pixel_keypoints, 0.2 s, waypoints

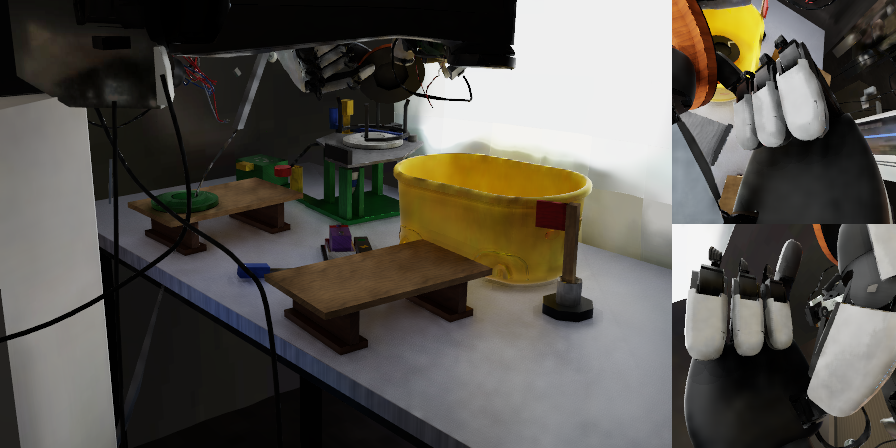R 105 -284 1262, -42 37 83, -5 90 -43, 37, tips 33 105 75, 35 43 80, 22 77 10, 38 76 -3, 52 74 -17. L 53 -255 1282, 89 37 28, -3 66 -75, 11, tips 33 -87 71, 34 -49 73, 21 -71 12, 36 -70 -1, 51 -70 -13. Camera 438, 0 -95 -30

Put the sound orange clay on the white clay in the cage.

R619145477579190481579240477r500500500 L466213500533266503533257497t500500500
